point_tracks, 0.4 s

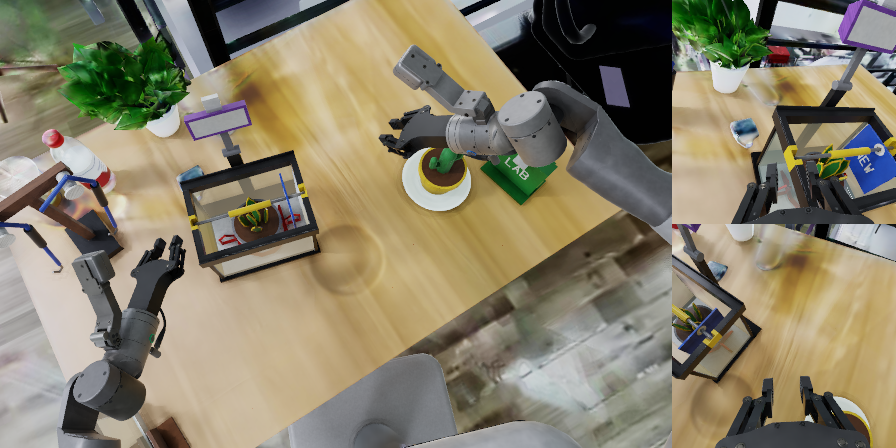R 90 -150 803, -59 -14 79, 54 -80 26, 26. L -284 34 833, 9 -77 63, 92 -17 -34, 27. Camera 1025, 0 -31 -95
0: (447.7, 131.4, 0.708)
1: (383.8, 142.3, 0.797)
2: (398.1, 121.5, 0.809)
10: (144.5, 305.9, 0.758)
11: (179.7, 241.6, 0.825)
12: (157.0, 245.9, 0.841)

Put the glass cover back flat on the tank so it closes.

0: (447.6, 131.6, 0.708)
1: (383.6, 142.6, 0.797)
2: (398.2, 121.5, 0.809)
10: (121.5, 330.4, 0.733)
11: (156.6, 264.1, 0.809)
12: (134.2, 271.3, 0.824)
